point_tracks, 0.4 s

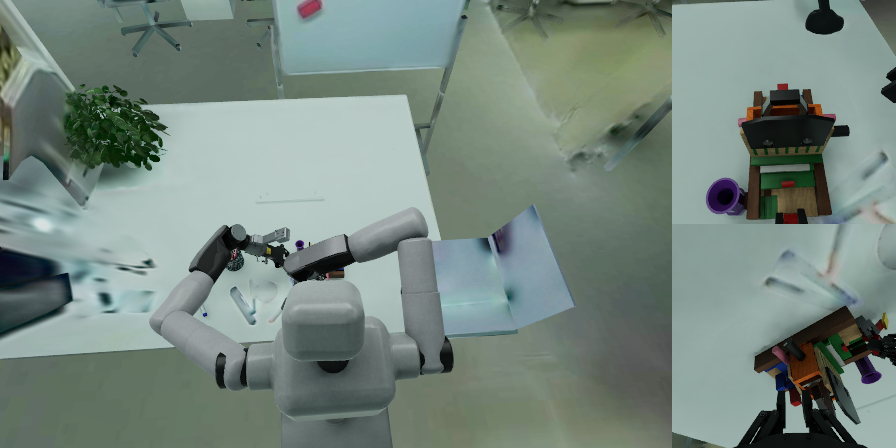R -66 174 1281, 12 19 97, -84 -50 20, 15. L -169 139 1408, 67 36 65, 3 86 -51, 14. Camera 1345, 0 -52 -86
0: (310.2, 272.4, 1.164)
1: (321.0, 277.3, 1.277)
2: (312.5, 271.9, 1.284)
10: (266.4, 250.7, 1.330)
11: (291.2, 264.7, 1.400)
12: (291.5, 256.6, 1.417)

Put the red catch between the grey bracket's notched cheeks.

0: (310.2, 272.3, 1.164)
1: (321.1, 277.3, 1.277)
2: (312.5, 271.7, 1.284)
10: (270.3, 249.6, 1.322)
11: (292.3, 263.1, 1.403)
12: (292.4, 258.3, 1.413)
